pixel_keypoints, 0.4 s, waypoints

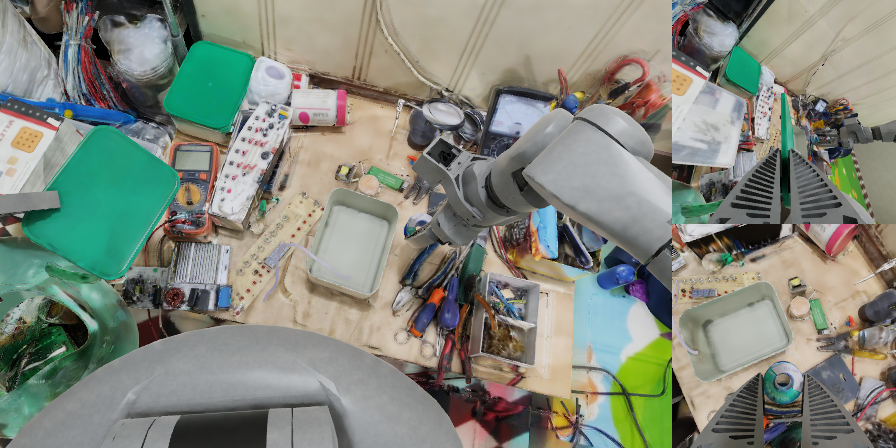R 144 6 784, -22 21 95, 66 -69 30, 52. L -345 -27 565, 71 -16 68, 68 -6 -73, 9. Camera 835, 7 -35 -94

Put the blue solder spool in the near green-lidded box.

R559517472522567473540517474 L109489500212465506209467495
